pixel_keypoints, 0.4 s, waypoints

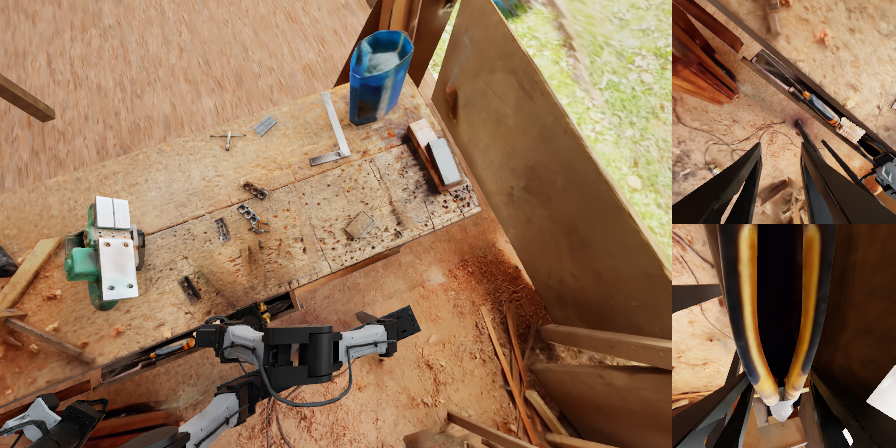R -252 296 863, -2 3 100, -39 -92 3, 56. L -566 443 627, -19 14 97, 51 -83 22, 41. Camera 871, 0 -27 -96

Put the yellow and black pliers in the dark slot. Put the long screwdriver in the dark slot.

R411656500424644501420629499 L213839487266769488248802490
